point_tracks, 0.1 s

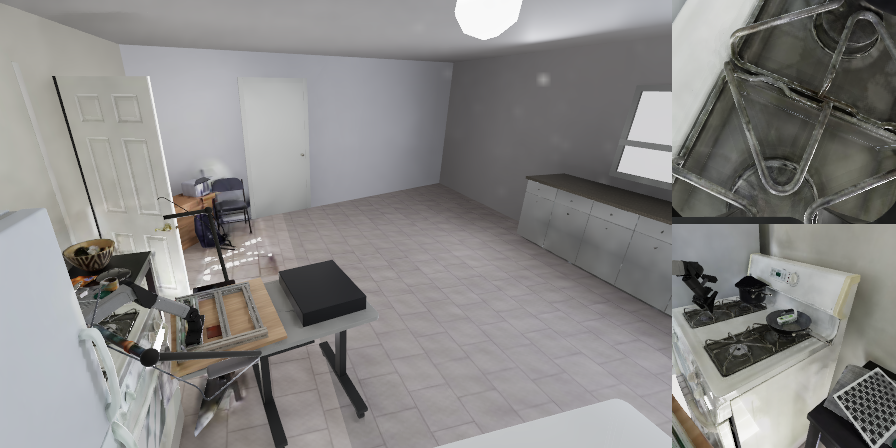R -981 607 1200, -40 91 5, -60 -31 74, 58. Camera 1047, 0 -93 -38
0: (76.3, 362.6, 1.194)
1: (64.2, 399.8, 1.171)
2: (64.4, 384.9, 1.229)

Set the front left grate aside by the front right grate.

0: (77.9, 342.1, 1.206)
1: (63.8, 374.8, 1.194)
2: (64.0, 368.3, 1.222)
